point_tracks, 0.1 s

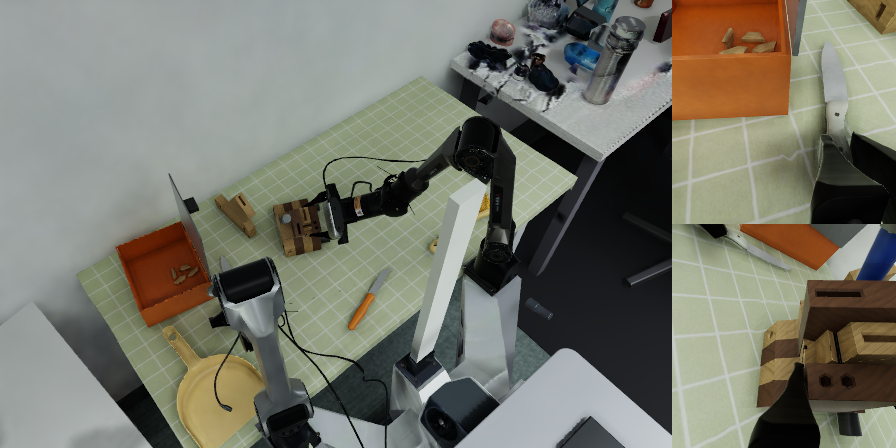R -58 -9 1336, -84 21 50, -22 -97 3, 64. L -232 179 1285, -34 -16 93, 90 -35 27, 18. Camera 1147, 0 -61 -79
0: (354.5, 209.2, 1.277)
1: (315.8, 237.0, 1.335)
2: (308.1, 203.2, 1.337)
10: (245.9, 317.0, 1.173)
11: (244.1, 297.7, 1.290)
12: (228.6, 303.9, 1.279)

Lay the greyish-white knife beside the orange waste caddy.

0: (354.5, 209.2, 1.277)
1: (315.3, 234.7, 1.335)
2: (308.6, 205.5, 1.337)
10: (245.9, 317.0, 1.173)
11: (241.9, 298.6, 1.288)
12: (231.0, 303.0, 1.281)
